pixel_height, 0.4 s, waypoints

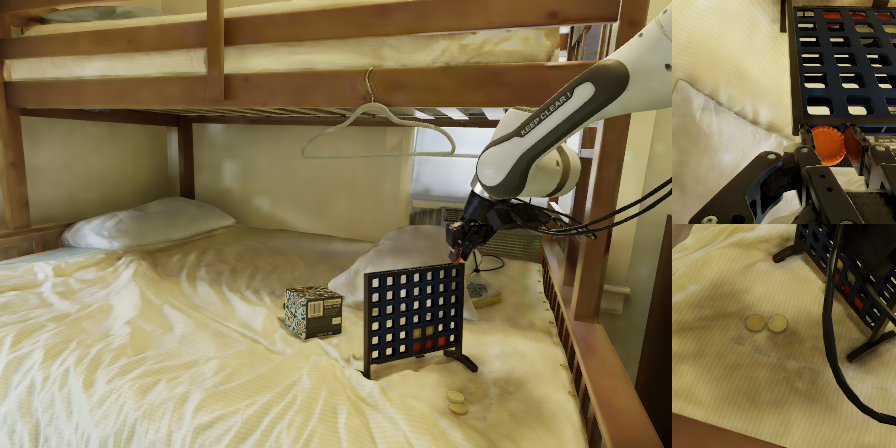R 290 240 911, -19 90 40, -90 1 -44, 30. Camera 572, 1 19 98, 100 -4 0

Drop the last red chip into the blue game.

R458258324500500500470
